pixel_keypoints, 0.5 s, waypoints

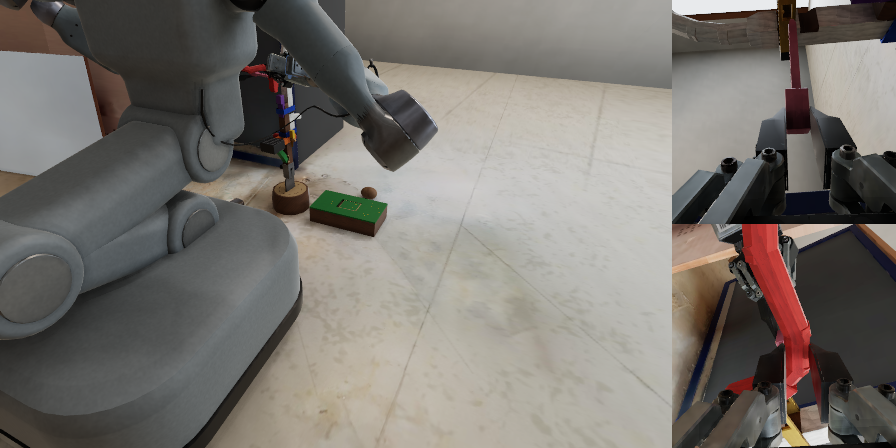R -199 -447 1142, -69 -30 66, 17 -95 -25, 16. L -266 -474 1245, 97 -11 22, -4 82 57, 15. Camera 755, 0 -83 -56

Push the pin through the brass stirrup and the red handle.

R459270507432273505434262508 L377277500416280497416271503
